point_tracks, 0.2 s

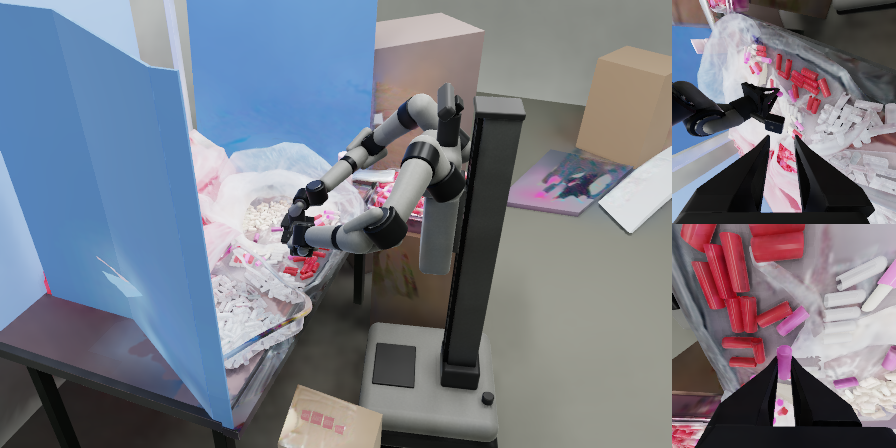R -124 58 2032, 5 76 65, -96 -15 25, 14. L -105 55 1811, -10 12 99, -9 99 -13, 30. Camera 1246, 0 -83 -56
0: (296.6, 214.0, 1.954)
1: (304.6, 241.8, 2.028)
2: (295.1, 240.2, 2.036)
10: (303.2, 238.1, 1.692)
11: (300.8, 250.0, 1.808)
12: (302.4, 233.9, 1.814)

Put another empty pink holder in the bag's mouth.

0: (282.4, 206.3, 1.972)
1: (287.9, 233.3, 2.050)
2: (282.4, 232.6, 2.053)
